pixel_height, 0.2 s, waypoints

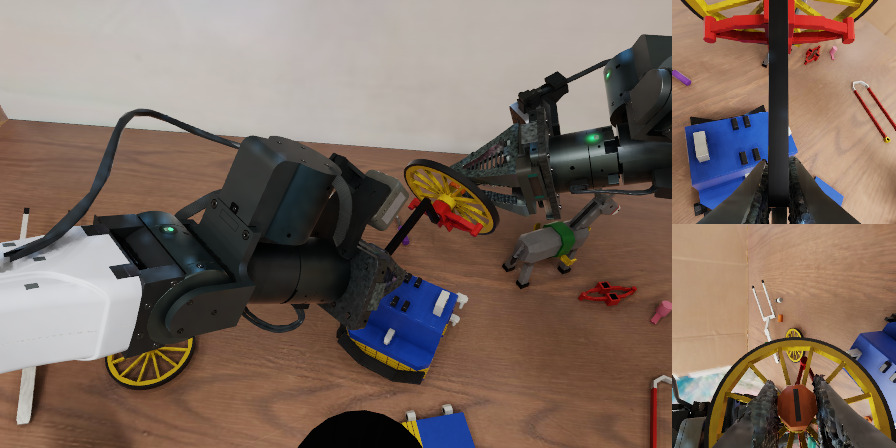R 150 310 377, -84 46 28, 50 86 8, 19. L 65 363 285, 73 55 40, 62 -28 -74, 8. Camera 567, 2 71 70, 100 -3 0

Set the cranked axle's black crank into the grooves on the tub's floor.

R465178259501500499484 L388274202500499501492
